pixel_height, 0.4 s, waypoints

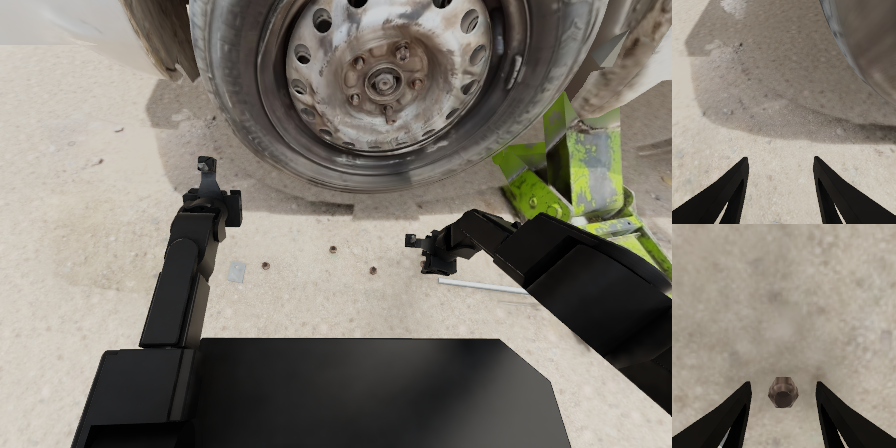R 242 746 311, -26 97 5, 18 0 98, 49. L -242 533 379, -8 56 82, 99 11 3, 50. Base. Camera 761, 0 87 50, 100 0 0

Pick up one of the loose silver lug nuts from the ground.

R425263016500499501459 L224195229500500500501 B500500500
